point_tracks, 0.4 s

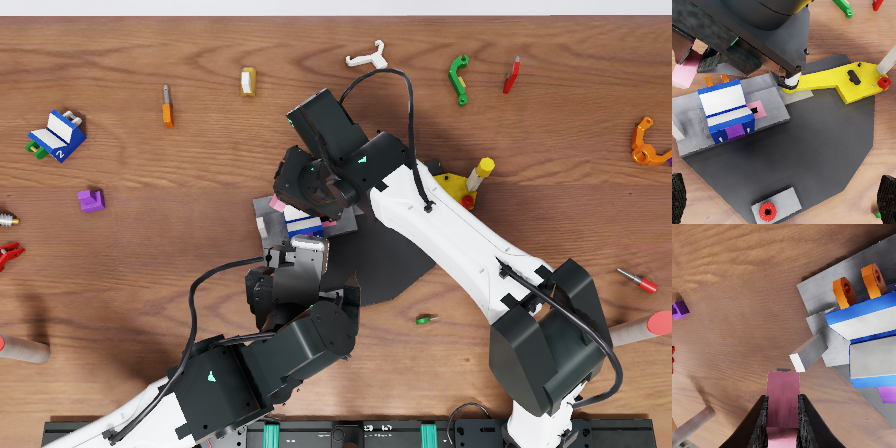R -72 -43 814, -53 12 84, 79 42 45, 15. L -25 62 721, 24 -52 82, 97 14 -20, 92. Camera 908, 0 -32 -95
0: (329.5, 179.3, 0.713)
1: (276.2, 189.0, 0.806)
2: (295.9, 199.6, 0.821)
10: (287.4, 336.0, 0.622)
11: (359.2, 279.3, 0.710)
12: (275.2, 265.7, 0.732)

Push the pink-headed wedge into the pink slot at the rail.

0: (342.9, 167.8, 0.708)
1: (295.5, 183.5, 0.807)
2: (305.7, 192.4, 0.813)
10: (283.9, 343.8, 0.682)
11: (345.8, 283.5, 0.769)
12: (266.1, 267.3, 0.778)
